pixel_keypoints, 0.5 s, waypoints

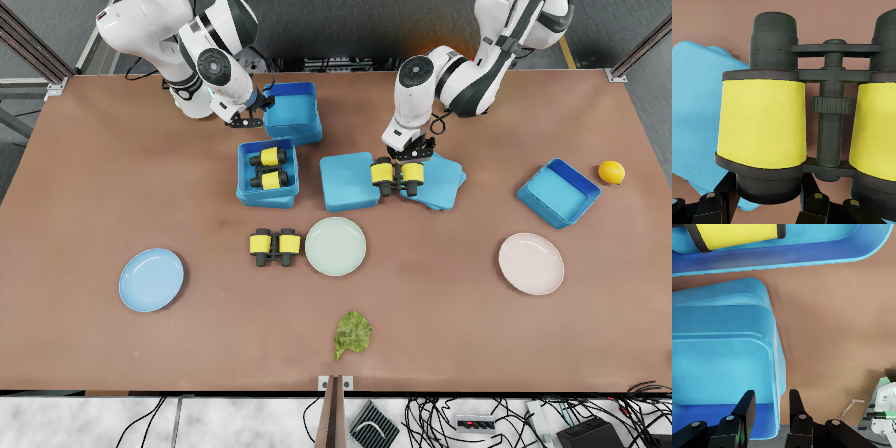R -253 -382 944, -2 -14 99, -100 6 -1, 30. L 234 -204 915, 19 32 93, -98 9 17, 48. Camera 936, -1 -33 -94

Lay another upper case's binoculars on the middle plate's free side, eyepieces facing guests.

R414311500433327500415329500 L580467500573490496582489504
